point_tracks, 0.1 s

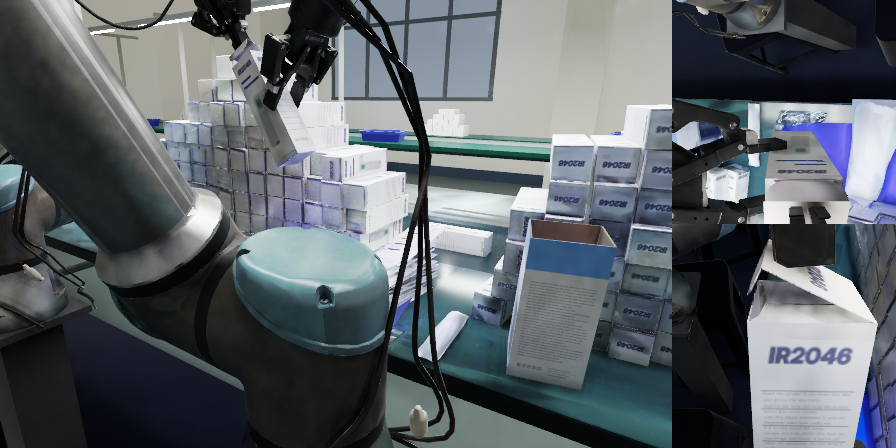R -81 -187 655, -42 75 51, 55 -23 80, 48. L -145 -280 669, 46 89 5, -72 34 60, 5. Camera 347, 0 -96 -29
0: (313.9, 22.8, 0.594)
1: (267.7, 101.1, 0.628)
2: (296.9, 100.8, 0.682)
10: (205.9, -27.1, 0.664)
11: (237.8, 48.3, 0.677)
12: (247.4, 38.7, 0.662)

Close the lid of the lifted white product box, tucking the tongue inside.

0: (314.0, 22.8, 0.594)
1: (267.9, 101.1, 0.629)
2: (296.8, 100.8, 0.682)
10: (205.5, -24.8, 0.662)
11: (237.5, 50.9, 0.675)
12: (247.3, 41.1, 0.660)
